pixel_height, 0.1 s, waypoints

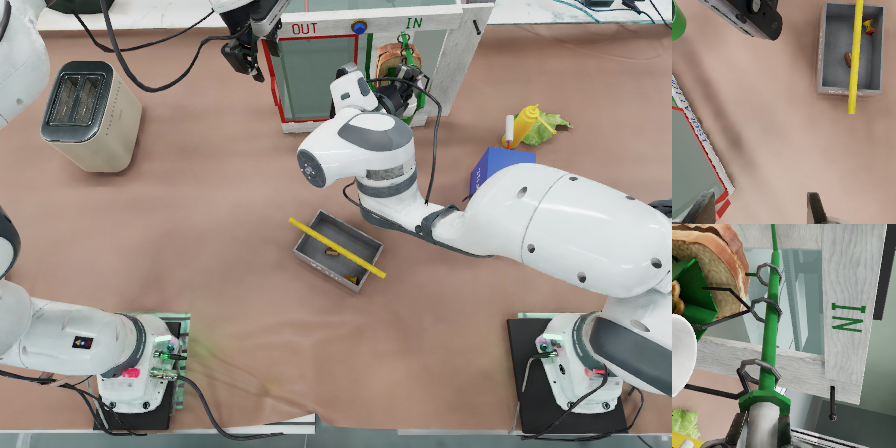R 155 676 549, 58 33 74, 14 -94 31, 18. L -139 603 527, 16 98 -7, -43 0 -90, 55. Camera 1037, -1 94 33, 100 1 0

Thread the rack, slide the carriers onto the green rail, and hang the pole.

R419076366496500502482 L266065434500500500501
